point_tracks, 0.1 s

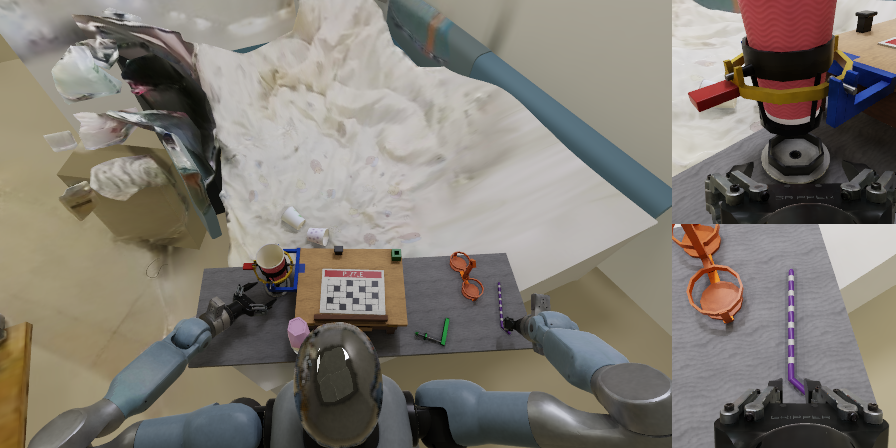R 541 315 1180, 8 21 97, 99 12 -11, 22. L -234 226 1272, 56 -28 78, 77 52 -36, 92. Camera 1296, -2 -56 -83
0: (523.6, 326.5, 1.063)
1: (501.2, 323.3, 1.182)
2: (515.1, 325.3, 1.177)
10: (240.0, 307.0, 1.178)
11: (278.7, 300.7, 1.251)
12: (255.3, 281.2, 1.292)

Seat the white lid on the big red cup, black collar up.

0: (523.5, 326.5, 1.063)
1: (501.2, 323.3, 1.182)
2: (515.1, 325.3, 1.177)
10: (244.7, 303.3, 1.192)
11: (282.8, 297.1, 1.265)
12: (259.6, 278.2, 1.306)
